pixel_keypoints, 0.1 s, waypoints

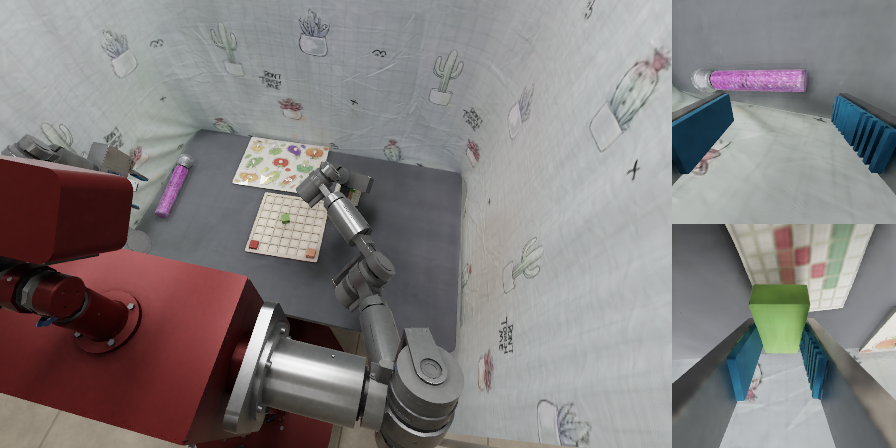R 57 -135 1067, 23 -4 97, -92 -33 20, 28. L -553 -88 934, 7 20 98, -19 97 -18, 74. Camera 910, 0 -50 -86

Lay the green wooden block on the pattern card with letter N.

R510434505522440508510435504 L271433501298478501308430501
